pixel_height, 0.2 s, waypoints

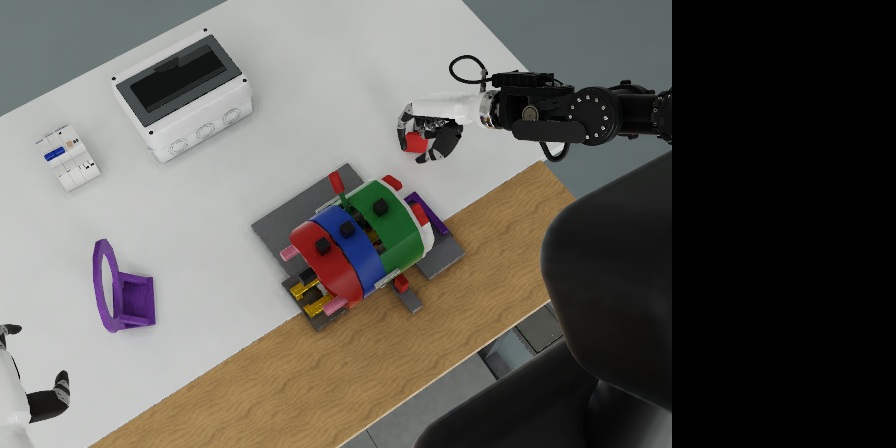R 119 1067 618, -64 47 -61, -71 -6 70, 22, tips -110 116 151, -124 164 166, -106 114 121, -122 112 104, -143 110 95. L -342 884 245, 31 60 74, -66 -42 62, 65, tips 47 98 186, 49 194 195, 52 125 145, 71 130 131, 93 133 126. Camera 1173, 0 91 42, 100 0 0

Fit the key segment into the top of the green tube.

R413140106525485488506i500500500 L039354290500500500505t500500500i500500500
